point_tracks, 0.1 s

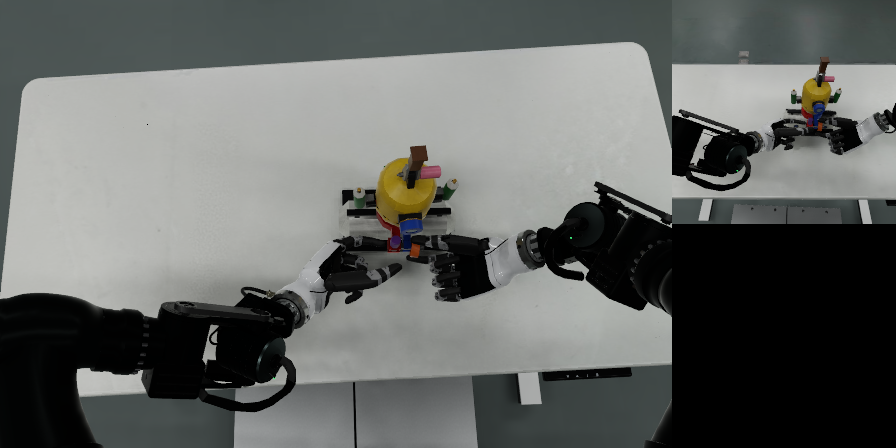R 114 38 891, -90 -39 22, -2 53 85, 46, tips -42 119 190, -43 181 205, -49 122 152, -69 128 142, -89 134 133. L 72 44 856, 93 -37 7, -25 -48 84, 58, tips 37 84 198, 40 174 210, 44 111 155, 66 115 148, 87 119 142. Camera 959, 0 -30 -95
0: (489.1, 282.2, 0.865)
1: (415.4, 238.2, 0.863)
2: (409.6, 259.9, 0.919)
3: (-0.042, 0.119, 0.190)
4: (-0.043, 0.181, 0.205)
5: (-0.049, 0.122, 0.152)
6: (-0.069, 0.128, 0.142)
7: (-0.089, 0.134, 0.133)
10: (308.4, 286.2, 0.847)
11: (378.0, 241.3, 0.889)
12: (395.8, 269.7, 0.823)
13: (0.037, 0.084, 0.198)
14: (0.040, 0.174, 0.210)
15: (0.044, 0.111, 0.155)
16: (0.066, 0.115, 0.148)
17: (0.087, 0.119, 0.142)

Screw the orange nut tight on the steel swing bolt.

0: (488.8, 280.8, 0.866)
1: (415.8, 234.9, 0.860)
2: (409.3, 258.8, 0.923)
5: (-0.049, 0.122, 0.151)
10: (308.4, 286.3, 0.847)
11: (377.5, 240.5, 0.891)
12: (396.4, 270.7, 0.821)
13: (0.037, 0.085, 0.198)
14: (0.040, 0.173, 0.210)
